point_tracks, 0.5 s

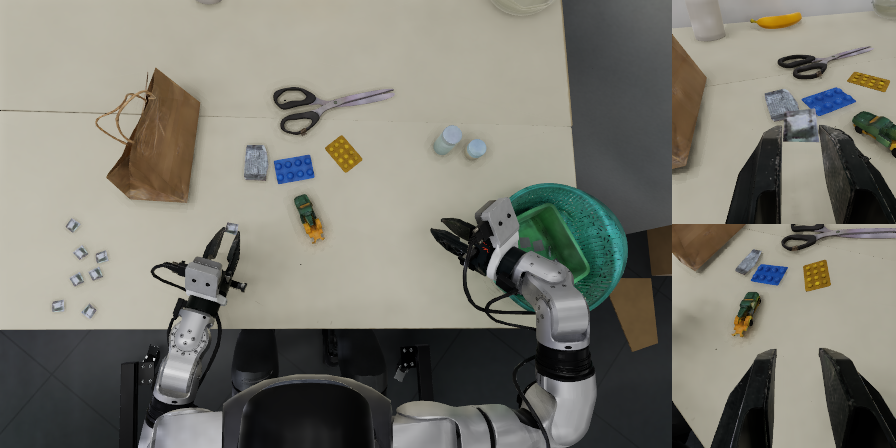R 164 6 712, -69 -43 59, 72 -52 46, 22. L -175 20 756, 26 -90 34, 96 29 2, 19. Camera 855, 6 -17 -98
0: (513.1, 265.7, 0.642)
1: (433.8, 235.1, 0.703)
2: (450.4, 220.9, 0.722)
10: (202.8, 306.8, 0.715)
11: (240.7, 239.5, 0.757)
12: (217.8, 232.7, 0.756)

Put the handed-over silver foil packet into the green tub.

0: (447.4, 243.6, 0.682)
1: (365.2, 240.3, 0.704)
2: (372.8, 226.3, 0.737)
10: (254.8, 293.7, 0.728)
11: (311.1, 241.6, 0.742)
12: (299.2, 231.1, 0.738)
